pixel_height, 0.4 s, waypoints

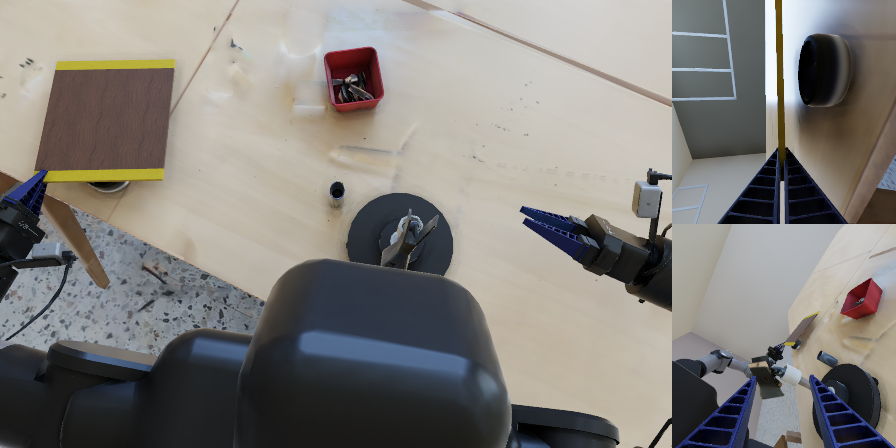R 267 762 179, -89 -3 46, 23 84 49, 55. L -489 911 282, 39 18 91, -1 98 -19, 6. Camera 983, 0 98 22, 100 0 0

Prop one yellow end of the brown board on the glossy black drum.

R530216221500500500501 L040171073500500499494
